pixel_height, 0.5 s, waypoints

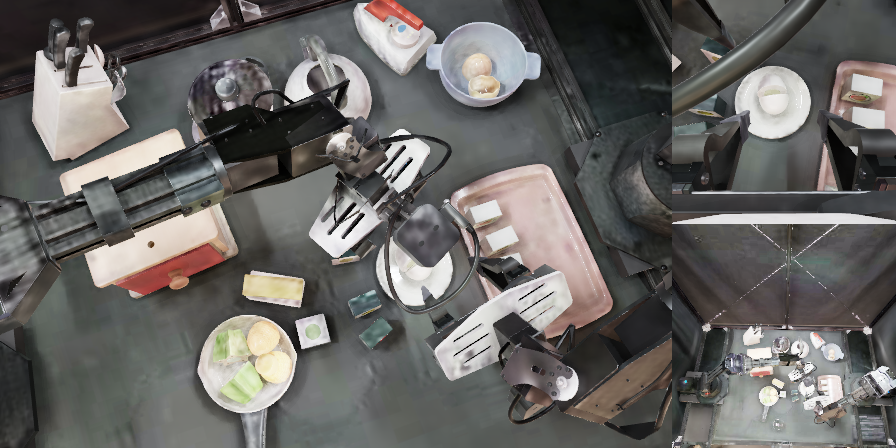R 121 623 100, -30 80 52, 86 -1 51, 58. L 49 632 172, 32 94 -14, 66 -12 74, 58. Camera 709, -2 97 26, 100 2 0

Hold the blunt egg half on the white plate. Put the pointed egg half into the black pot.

R447284064515482494499 L402241063498519500499
